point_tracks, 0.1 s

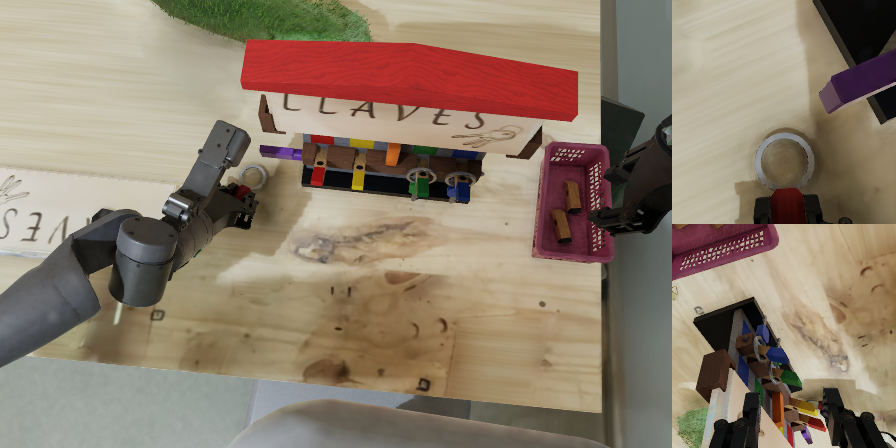R 260 -26 583, -21 17 96, -44 86 -25, 40. L -135 -42 869, 27 -32 91, 89 43 -11, 21. Camera 841, 0 -27 -96
0: (711.2, 163.0, 0.467)
1: (620.8, 169.9, 0.590)
2: (600.0, 223.7, 0.575)
10: (200.5, 221.4, 0.761)
11: (253.5, 200.6, 0.867)
12: (227.9, 188.1, 0.872)

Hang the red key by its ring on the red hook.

0: (711.3, 162.9, 0.467)
1: (620.9, 169.6, 0.590)
2: (599.9, 223.8, 0.575)
10: (197.8, 236.0, 0.726)
11: (252.6, 206.2, 0.829)
12: (233.0, 196.5, 0.833)
